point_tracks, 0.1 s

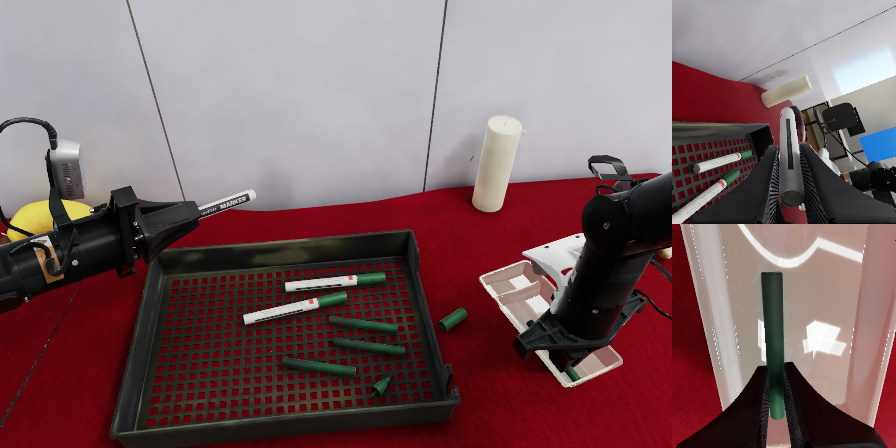R 275 162 625, 2 73 68, 93 -27 26, 8. L -170 -9 588, 80 -31 52, 33 -49 -81, 13. Camera 570, -3 -73 -69
0: (594.3, 294.2, 0.544)
1: (553.4, 361.7, 0.622)
2: (572.4, 353.9, 0.629)
10: (75.1, 251.8, 0.526)
11: (188.1, 208.6, 0.575)
12: (185.3, 222.9, 0.601)

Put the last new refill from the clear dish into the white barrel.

0: (600.2, 279.3, 0.528)
1: (560.2, 349.3, 0.607)
2: (573.9, 343.6, 0.612)
10: (91.9, 258.7, 0.520)
11: (204.1, 217.8, 0.574)
12: (201.7, 226.4, 0.591)
